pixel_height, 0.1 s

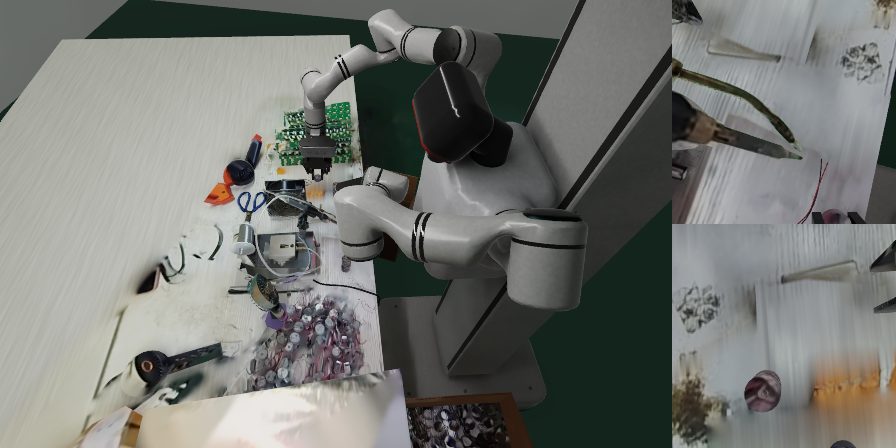R -57 895 877, 0 100 -1, -100 0 1, 23. L 73 899 600, -5 98 17, 95 0 32, 23. Camera 924, 0 79 61, 100 0 0

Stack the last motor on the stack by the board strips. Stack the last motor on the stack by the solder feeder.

R322173048500500500477 L360247050500500501477
